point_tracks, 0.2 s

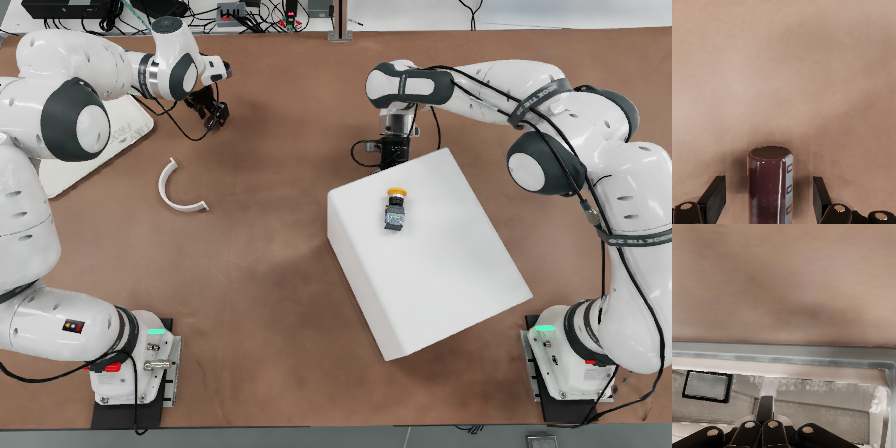R 152 -55 1060, -2 99 15, 98 -1 21, 0. L -376 -319 1214, 1 37 93, 91 37 -16, 65. Camera 1024, -1 -36 -93
0: (394.9, 157.6, 1.042)
1: (389.4, 203.2, 1.058)
2: (396.5, 203.2, 1.062)
10: (199.8, 93.0, 1.103)
11: (224.9, 124.0, 1.208)
12: (200.9, 114.8, 1.221)

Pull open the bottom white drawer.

0: (394.7, 157.2, 1.044)
1: (389.2, 202.8, 1.060)
2: (396.3, 202.8, 1.064)
10: (199.3, 92.6, 1.099)
11: (224.5, 123.9, 1.204)
12: (200.3, 114.6, 1.218)
